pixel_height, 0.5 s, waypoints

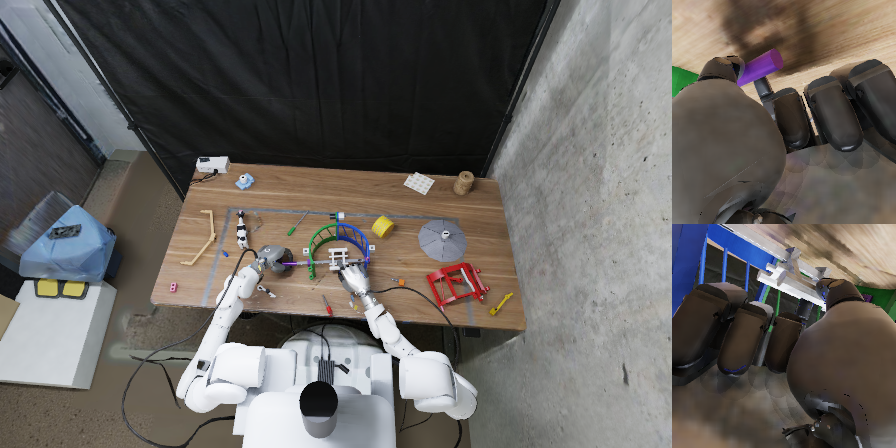R 23 1327 590, -21 71 67, 5 69 -72, 11, tips -67 -153 227, -66 -171 228, -31 -138 134, -12 -143 127, 7 -146 125. L -173 1352 620, 39 92 2, -4 0 100, 14, tips -49 158 217, -49 182 219, -18 147 127, 0 153 117, 17 159 112. Camera 1378, 1 86 51, 100 -1 0

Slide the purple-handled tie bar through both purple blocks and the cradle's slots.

R339268050500499500489t500500500i500500500l500500500 L294263027500500500486t500500500i500500500r500500500
